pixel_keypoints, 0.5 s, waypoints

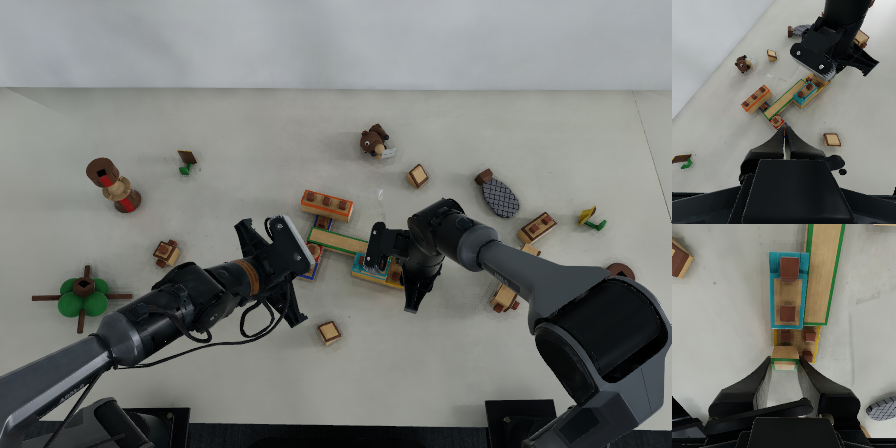R 138 92 838, 1 41 91, 28 -88 39, 30. L -60 59 724, 43 -10 89, 51 85 -15, 0. Camera 849, 0 -42 -91

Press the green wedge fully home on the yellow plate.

R592544510579592512581577499 L414582501464566501457549501
